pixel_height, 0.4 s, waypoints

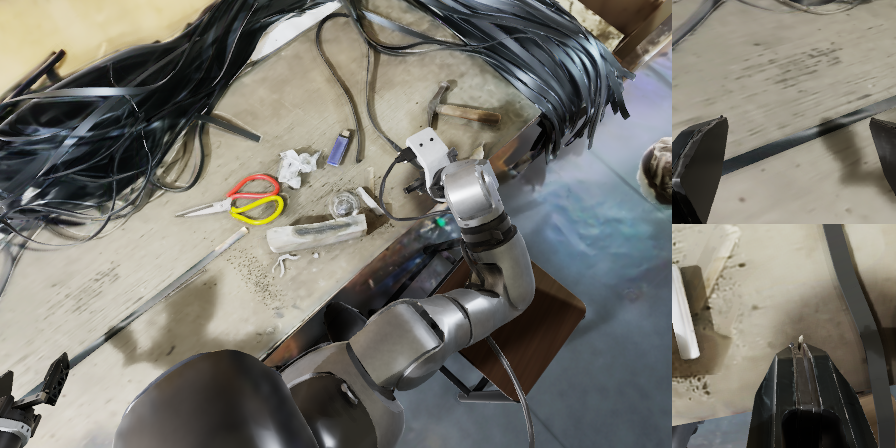R 153 660 270, -22 91 35, 86 1 50, 2. L -439 595 -46, -19 62 76, 95 -9 31, 80. Camera 711, 0 96 28, 100 0 0

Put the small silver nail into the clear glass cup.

R372190055483461504498
